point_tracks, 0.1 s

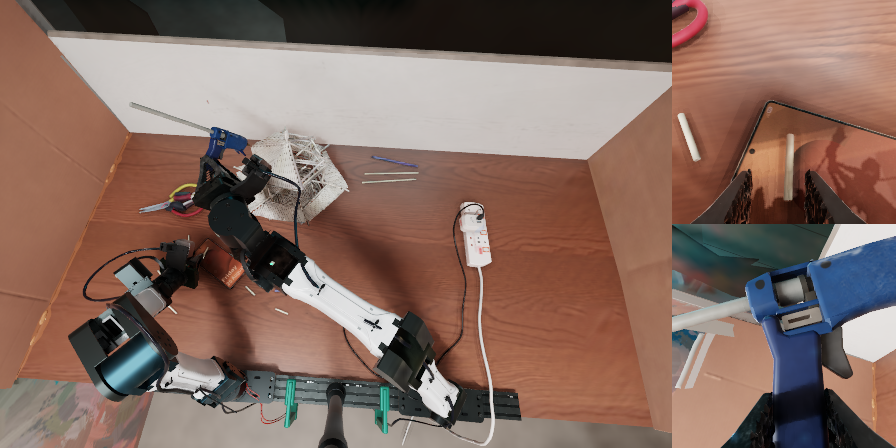R -237 -111 598, -48 -82 32, 31 18 93, 23. L -400 92 911, 23 -46 86, 96 27 -11, 23. Camera 914, 0 -40 -92
0: (234.0, 216.5, 0.560)
1: (201.6, 160.6, 0.577)
2: (217.4, 168.6, 0.618)
10: (167.7, 282.1, 0.808)
11: (203.2, 258.4, 0.909)
12: (189.5, 254.1, 0.913)

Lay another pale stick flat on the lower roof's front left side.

0: (234.0, 216.5, 0.560)
1: (206.1, 162.9, 0.588)
2: (213.4, 166.6, 0.607)
10: (172.5, 280.1, 0.828)
11: (208.0, 258.4, 0.928)
12: (194.8, 254.0, 0.934)
